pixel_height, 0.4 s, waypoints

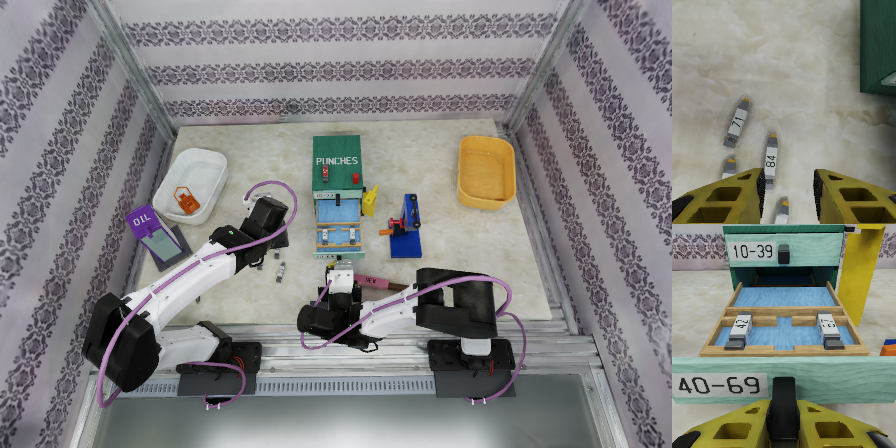R -9 860 364, -2 18 98, 100 0 2, 12. L -177 823 446, 2 78 62, 99 -11 11, 26. Camera 957, -2 87 49, 100 2 0

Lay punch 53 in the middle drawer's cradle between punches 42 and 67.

R339265097500500500488 L257263056487518512501
